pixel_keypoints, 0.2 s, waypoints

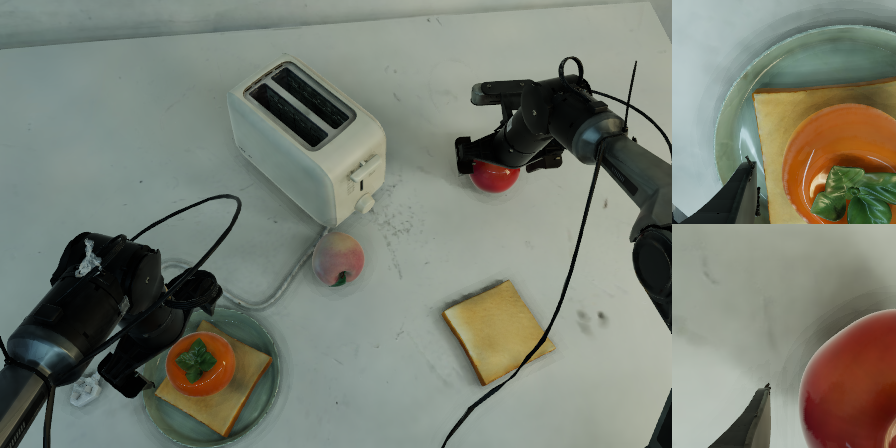R 247 -92 848, -2 22 97, 100 -6 4, 99. L -194 142 661, -1 47 89, 57 -72 39, 99. Camera 767, 0 -45 -89

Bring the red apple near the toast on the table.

R684368503621414503692405503 L310627500374616502304739499
